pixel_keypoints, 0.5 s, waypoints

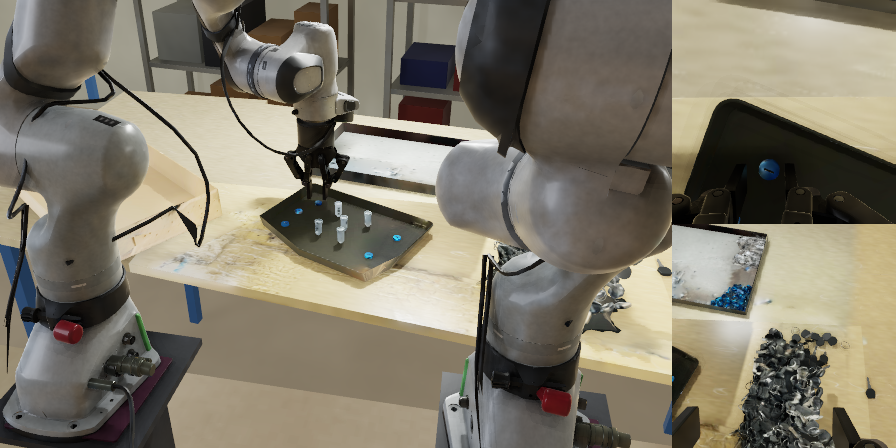R 359 -244 957, 11 50 86, 98 6 -16, 88. L -39 -68 1386, 1 87 50, 98 10 -18, 29. Camera 684, 0 -86 -51

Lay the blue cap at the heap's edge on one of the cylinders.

L481388506494465506471462506
